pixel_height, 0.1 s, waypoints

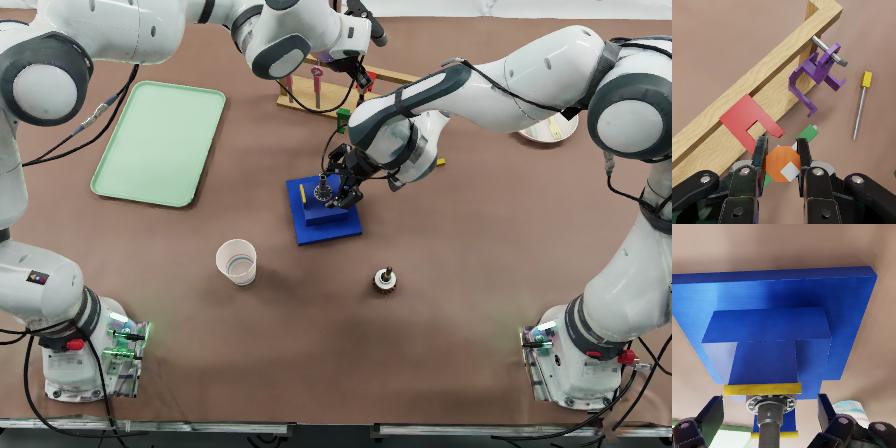R -7 1009 579, -62 78 -11, 19 1 -98, 77. L 80 856 787, 44 86 27, 51 1 -86, 22. Camera 1100, 2 90 44, 100 -2 0

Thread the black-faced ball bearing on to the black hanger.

R324193085499499501501 L364079245500500500479
